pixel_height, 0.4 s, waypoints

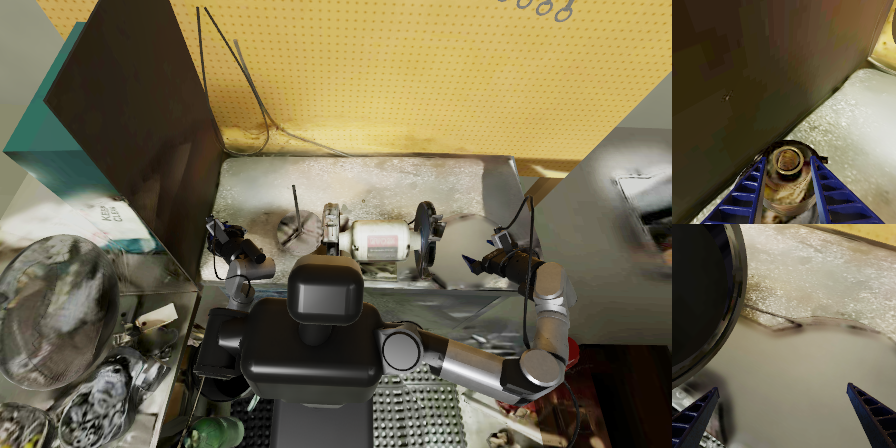R 477 1081 477, -40 62 68, 86 1 50, 103. L -388 1125 565, -59 39 71, 76 -4 65, 37. Camera 1256, 2 89 46, 100 -2 0

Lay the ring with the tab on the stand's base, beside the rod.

L217228131500499500481
